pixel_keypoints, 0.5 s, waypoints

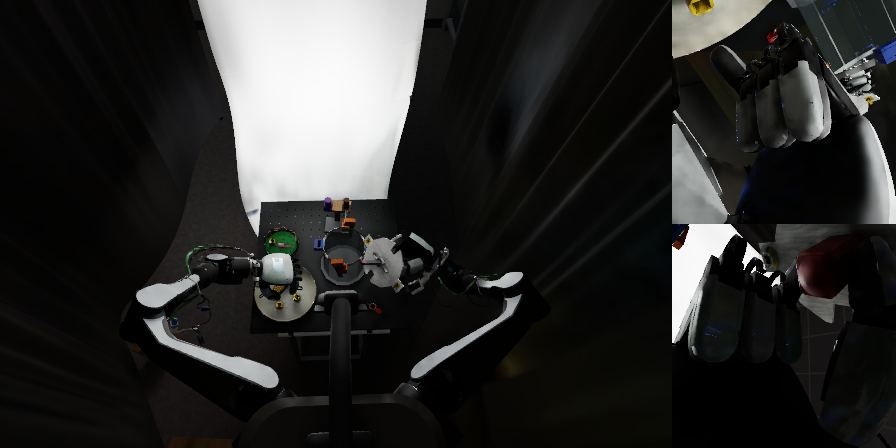R 143 107 1059, -74 3 -67, 45 76 -47, 26, tips 40 97 69, 43 48 76, 23 76 1, 39 72 -12, 53 71 -25. L -155 214 1157, 26 90 33, 95 -30 7, 27, tips 33 -100 76, 36 -50 82, 15 -76 10, 30 -76 -4, 44 -76 -15. Camera 1157, 1 -54 -84

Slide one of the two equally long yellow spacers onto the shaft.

R576551500548552494553561506t500500500i500500500 L436559493462589519449610502i500500500m500500500r500500500
